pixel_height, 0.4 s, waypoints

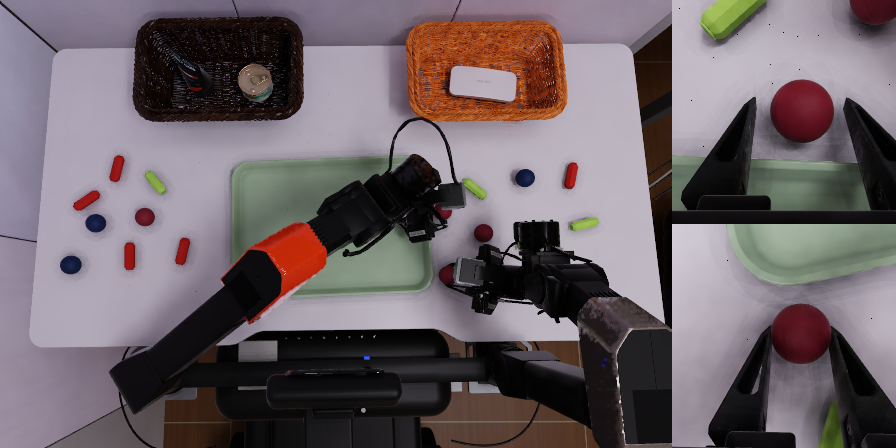R 221 852 31, -66 75 12, 18 0 98, 34. L 206 858 154, 74 67 6, 8 0 -100, 55. Camera 874, 0 99 15, 100 0 0

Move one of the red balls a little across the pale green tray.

R452276022500500500466 L441211016500500500499
